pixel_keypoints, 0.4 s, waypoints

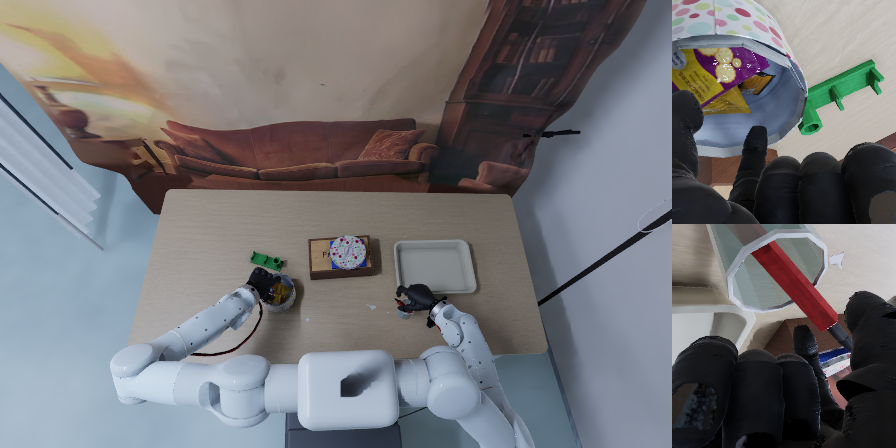R 234 284 1359, -84 34 42, 0 78 -63, 37, tips 3 -125 192, 4 -171 194, -6 -135 119, 4 -134 105, 26 -135 103. L -239 242 1393, 33 53 78, 19 -85 50, 50, tips 4 123 197, 11 185 195, -2 143 106, 14 142 90, 39 133 86. Camera 1410, 0 -50 -87

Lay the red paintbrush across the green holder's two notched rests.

R594604500563613493564621509t511489493i505513492 L420576500439582502433612498t501501500i501499500
